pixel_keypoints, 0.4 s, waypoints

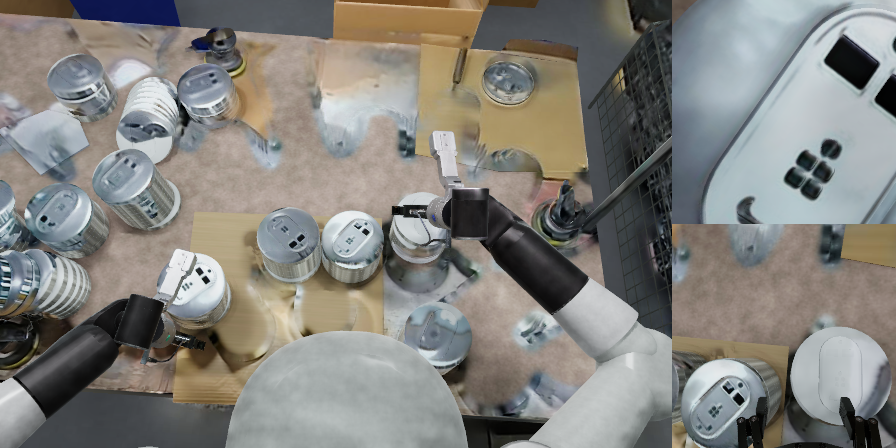R 164 -28 1120, -19 -5 98, 98 0 19, 69. L -325 245 1148, 1 31 95, 97 22 -8, 69. Camera 1204, 2 -39 -92

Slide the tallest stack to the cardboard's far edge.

R601482500558479499601480500 L336650523372671520331655521
